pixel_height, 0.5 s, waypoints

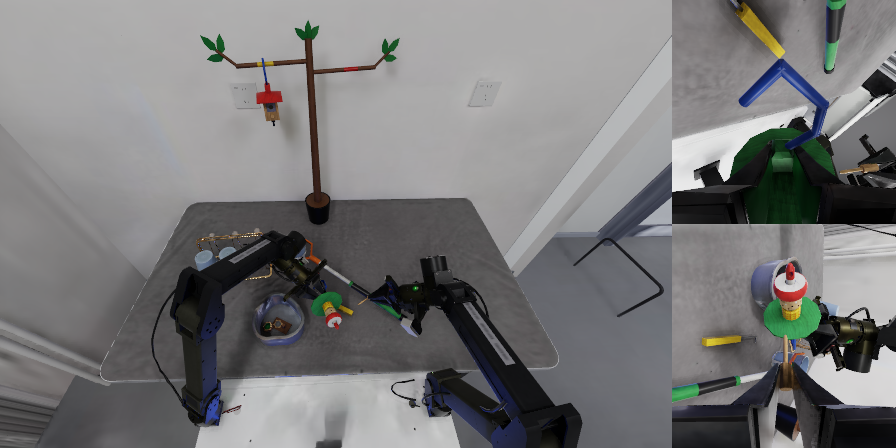R 106 663 345, -83 52 19, -50 -86 12, 9. L -33 732 379, 68 64 -36, 73 -53 43, 16. Camera 880, 0 73 68, 100 -1 0

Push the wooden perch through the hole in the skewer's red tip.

R363309221511486491491 L324298148500500501484
